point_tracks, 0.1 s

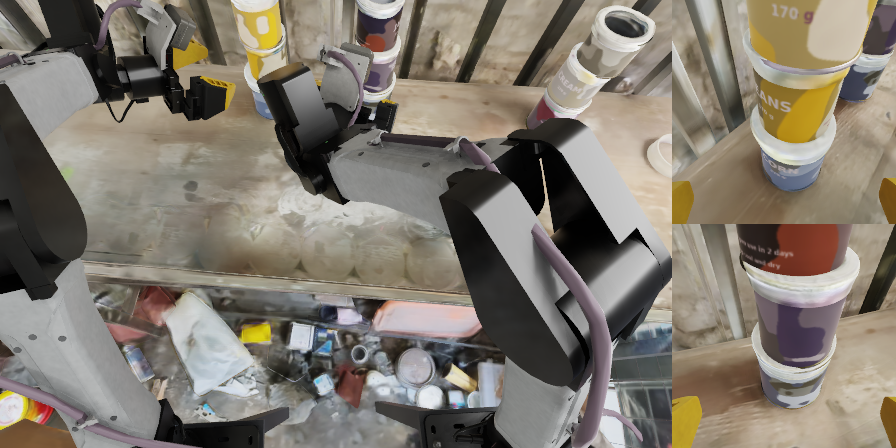R 27 -200 582, 34 -63 70, 93 33 -16, 93. L -196 -247 597, 76 -32 56, 57 74 -35, 94. Camera 571, 2 -41 -91
0: (325.7, 131.9, 0.499)
1: (319.5, 86.7, 0.591)
2: (387.7, 106.4, 0.573)
10: (133.7, 77.8, 0.530)
11: (230.4, 91.6, 0.577)
12: (198.0, 49.6, 0.617)

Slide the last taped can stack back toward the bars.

done
